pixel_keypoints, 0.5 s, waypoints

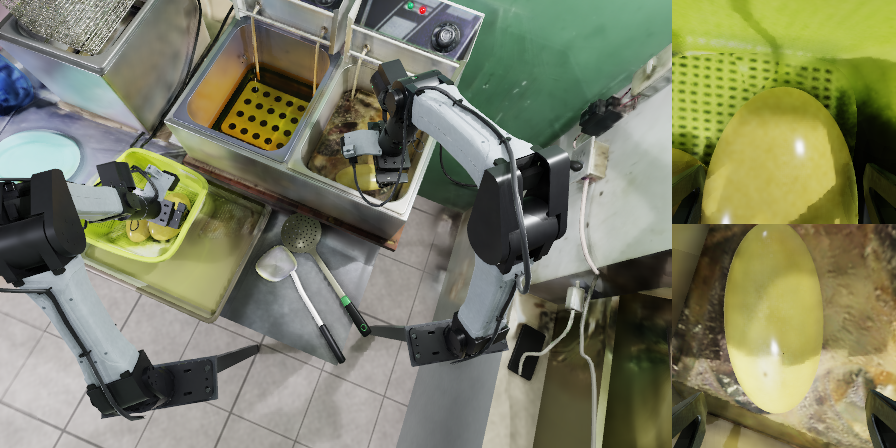R 98 -132 750, -15 30 94, -11 -95 29, 94. L -454 -43 917, 8 -4 100, 94 33 -6, 93. Camera 926, 6 -29 -96

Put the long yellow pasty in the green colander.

R553391571541464560536395560 L308476500356487500316466500
